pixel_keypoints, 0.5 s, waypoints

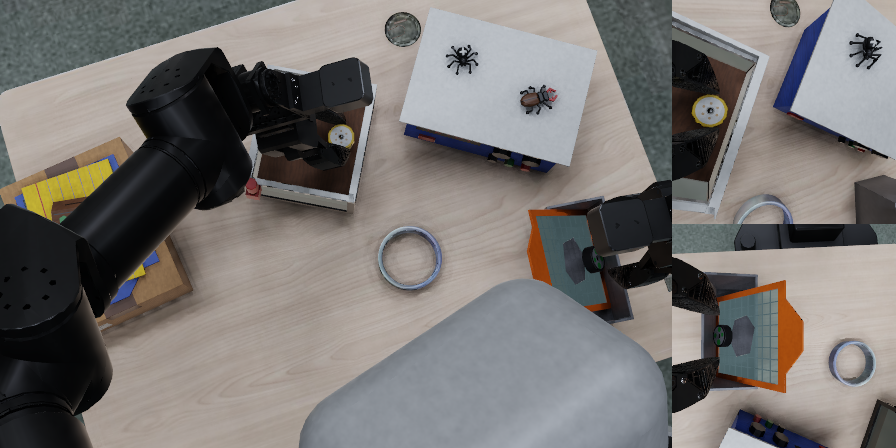R 317 29 1110, -24 21 95, -20 -97 16, 43. L 6 -110 1209, 47 8 88, 12 98 -15, 33. Camera 1233, 0 -16 -99

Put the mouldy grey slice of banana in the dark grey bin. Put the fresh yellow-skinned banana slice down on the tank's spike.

R831505500780579500765495500 L457347509508408507501337508
